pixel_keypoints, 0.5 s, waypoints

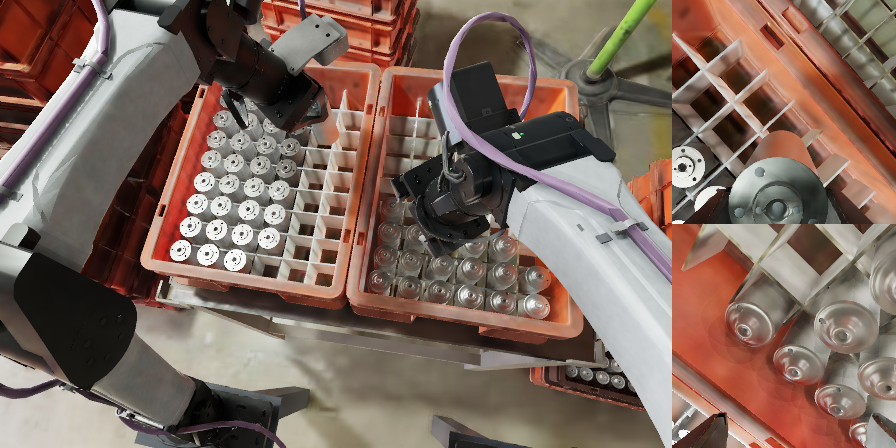R 106 -10 542, -22 18 96, 49 87 -5, 54. L -33 -158 550, 49 7 87, 61 69 -40, 34. Camera 666, -10 -35 -93

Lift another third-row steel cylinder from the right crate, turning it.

R597461588569478582600535555 L449302552501366556488338539
